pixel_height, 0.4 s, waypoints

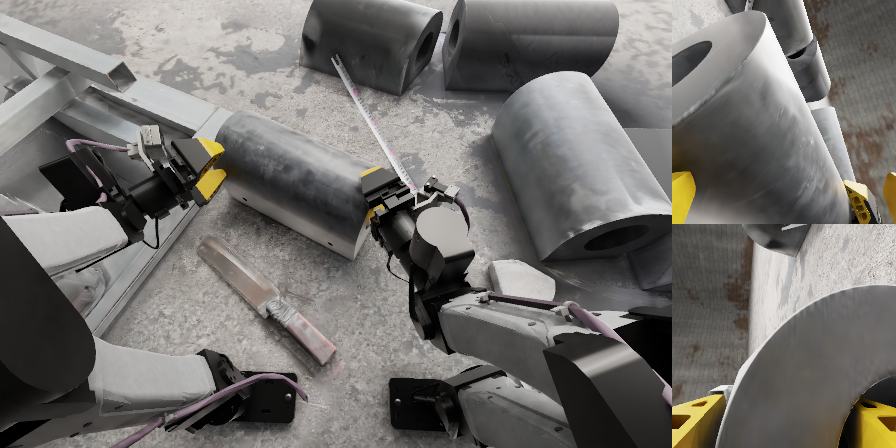R 54 431 269, -40 19 90, 20 97 -11, 58. L -211 407 305, 73 14 67, 34 -92 -18, 94. Camera 559, -1 91 42, 100 2 0

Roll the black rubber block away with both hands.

R389172144495518506489 L222145177510510508501
